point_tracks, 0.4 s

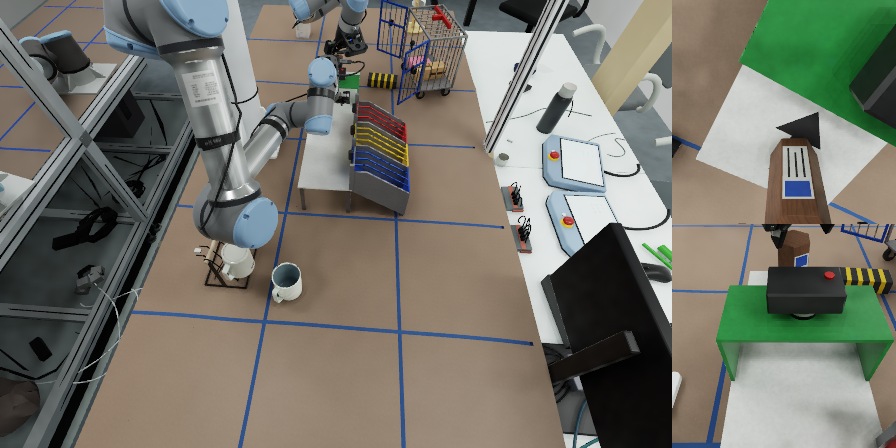R -19 -434 1231, 6 -9 99, 100 6 -5, 78. L 12 -672 1385, -19 17 97, -90 36 -24, 77. Camera 1007, 0 -57 -82
0: (327.8, 92.7, 1.111)
1: (317.0, 101.9, 1.233)
2: (344.2, 103.0, 1.228)
10: (345.5, 35.7, 1.269)
11: (328.0, 59.5, 1.373)
12: (349.8, 53.7, 1.397)

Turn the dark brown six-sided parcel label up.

0: (327.8, 92.6, 1.111)
1: (316.9, 101.8, 1.233)
2: (344.2, 103.0, 1.228)
10: (343.0, 42.5, 1.308)
11: (330.6, 64.0, 1.417)
12: (343.1, 60.6, 1.431)
